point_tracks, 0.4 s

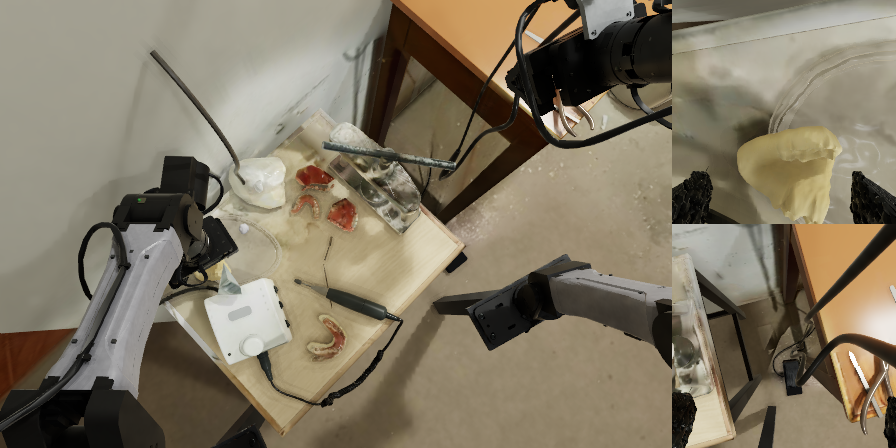R 251 -190 510, -22 -26 94, 88 -46 8, 94. L -228 62 738, -12 28 95, 82 -51 26, 70. Camera 775, 0 -20 -98
0: (636.3, 52.1, 0.397)
1: (506.6, 85.0, 0.505)
2: (587.9, 43.3, 0.514)
10: (188.5, 243.6, 0.624)
11: (226.1, 246.4, 0.749)
12: (178.8, 274.7, 0.726)

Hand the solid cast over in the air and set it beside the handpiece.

0: (636.4, 52.2, 0.397)
1: (506.6, 85.1, 0.505)
2: (587.9, 43.4, 0.514)
10: (191.3, 245.7, 0.636)
11: (228.2, 247.4, 0.762)
12: (180.7, 274.7, 0.740)
